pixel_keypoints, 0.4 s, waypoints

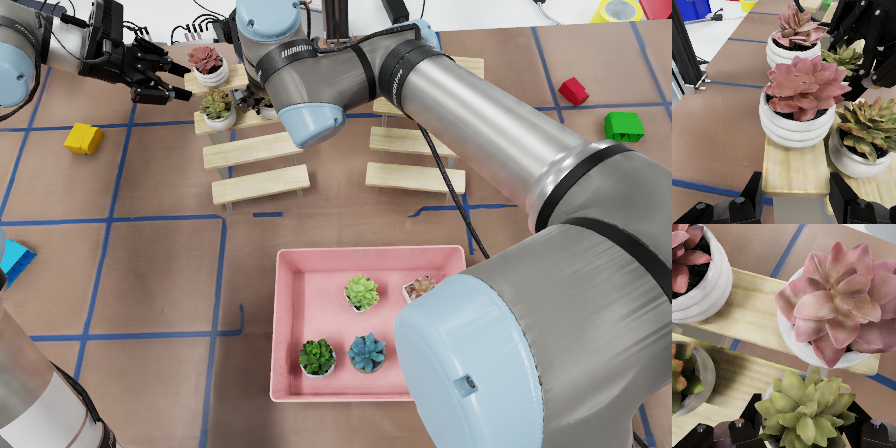R -120 -229 816, -13 8 99, 89 -42 15, 60. L -282 -263 816, 78 12 61, 19 89 -41, 51. Camera 802, -4 -41 -91

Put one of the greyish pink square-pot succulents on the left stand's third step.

R437281502414335500461305503 L282259500351302510351283490
